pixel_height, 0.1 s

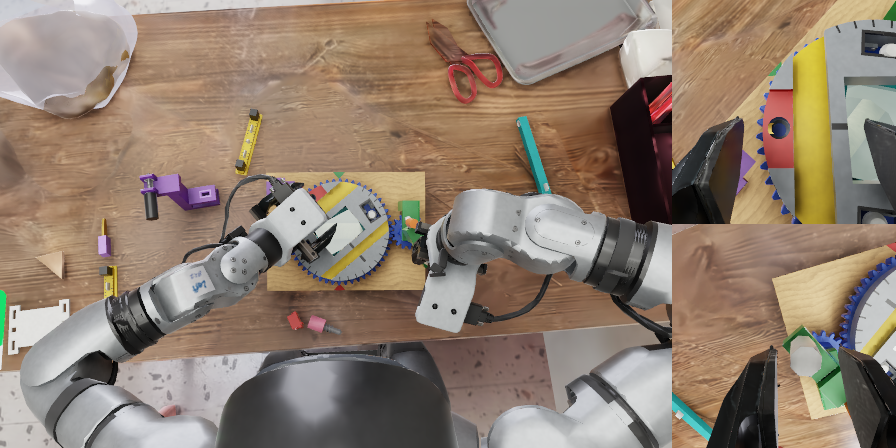R 121 583 99, -7 100 -2, -97 -6 25, 32. L -30 632 181, 54 56 63, 64 20 -74, 67. Camera 737, 0 97 24, 100 0 0

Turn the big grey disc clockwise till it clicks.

R432260149501500501499 L315209098499500500501
